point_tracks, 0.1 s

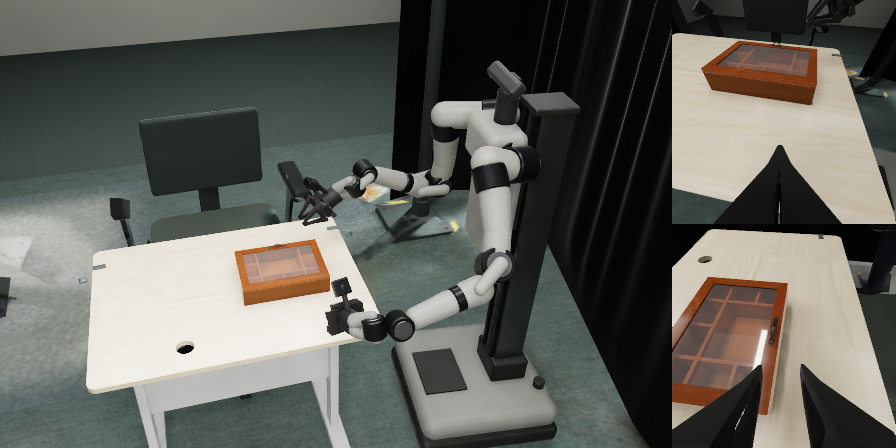R -101 -14 2007, -78 62 4, -38 -53 76, 36. L -9 225 1718, -41 -19 89, 90 -26 36, 0. Base. Camera 1254, 0 -83 -56
0: (333.9, 195.7, 2.003)
1: (306.9, 224.2, 1.986)
2: (300.8, 214.9, 2.029)
10: (351.9, 322.5, 1.610)
11: (336.0, 306.8, 1.721)
12: (329.3, 309.1, 1.714)
base: (0.000, 0.000, 0.000)

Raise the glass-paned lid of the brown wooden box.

0: (334.0, 195.7, 2.003)
1: (306.9, 224.2, 1.986)
2: (300.8, 214.8, 2.029)
10: (351.9, 322.5, 1.611)
11: (336.1, 306.9, 1.721)
12: (329.3, 309.2, 1.714)
base: (0.006, 0.009, -0.011)
